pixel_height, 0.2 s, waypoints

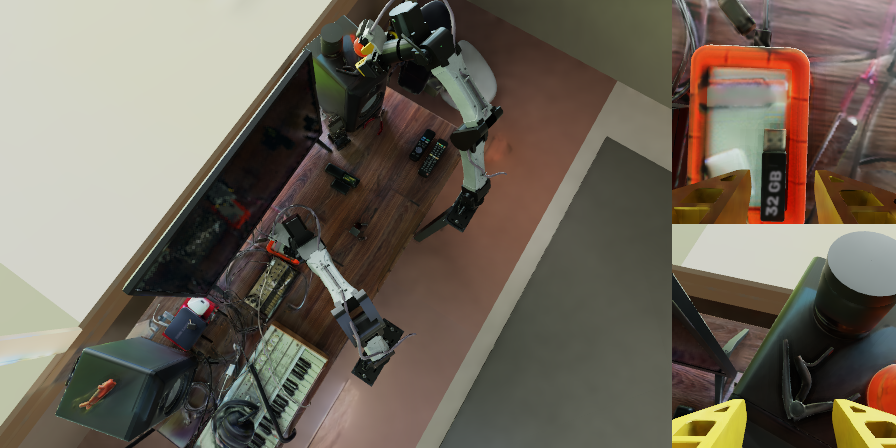R 78 880 665, -73 62 27, 32 -3 95, 41. L -148 1183 183, -40 90 20, 41 -3 91, 30. Camera 1251, 0 98 20, 100 0 0

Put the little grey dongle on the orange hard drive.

R362059371500500500501 L303238089505487499501
